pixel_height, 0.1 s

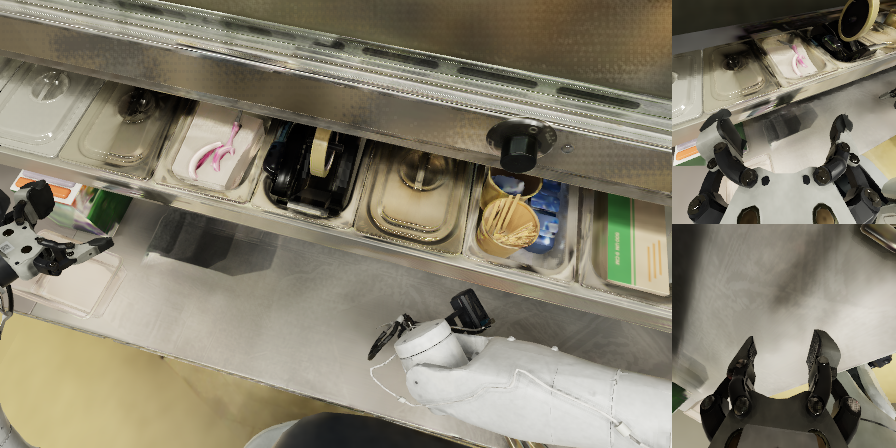R 146 816 138, 8 95 29, 48 22 -85, 72. L -365 563 278, 58 29 76, 80 -1 -60, 120. Camera 864, 0 91 42, 100 0 0

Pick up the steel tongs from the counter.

R422347051501491501501
